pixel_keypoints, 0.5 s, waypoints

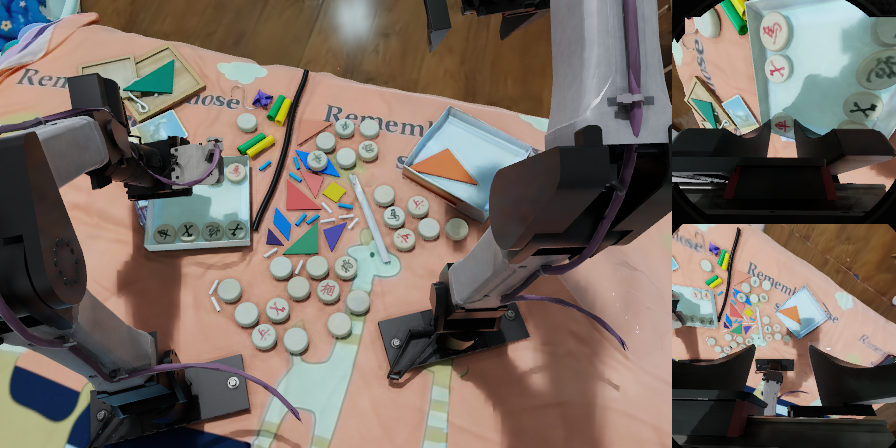R 154 -226 555, -10 0 100, 98 -20 9, 87. L -283 -76 789, 28 4 96, 6 100 -6, 36. Camera 716, 0 -44 -90

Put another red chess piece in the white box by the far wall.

R679140500 L283411507335436507335418504
